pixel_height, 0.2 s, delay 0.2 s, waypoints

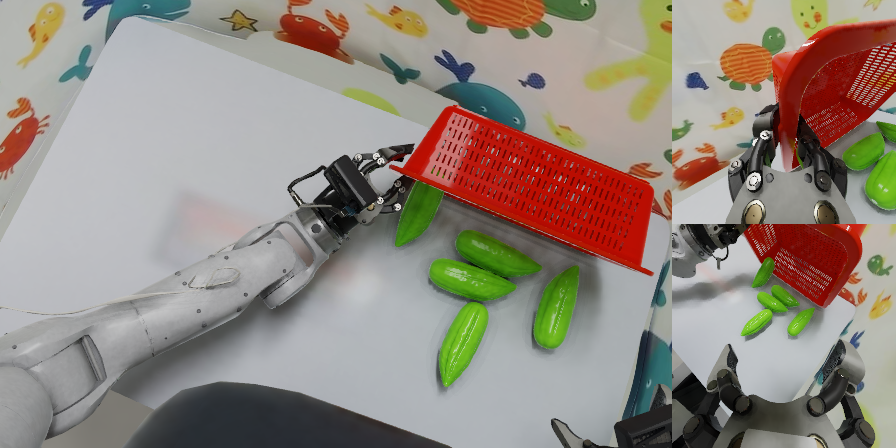R 315 796 -4, -25 50 83, 96 0 29, 121. L 106 828 316, 79 -22 57, 61 16 -78, 11. Camera 1013, 0 97 26, 100 0 0

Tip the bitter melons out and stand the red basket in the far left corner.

R602400217500500500500 L418149208512500496489
